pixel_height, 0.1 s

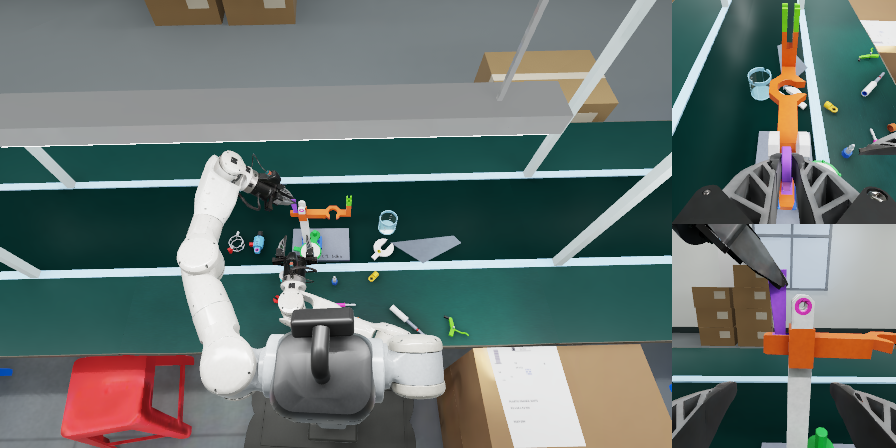R -150 1163 616, -3 7 100, 100 0 3, 69. L -161 1082 718, 73 68 -2, 1 -4 -100, 6. Camera 1395, -1 86 50, 100 1 0

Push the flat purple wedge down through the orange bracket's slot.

R296239232500500500501 L292202313503501500494
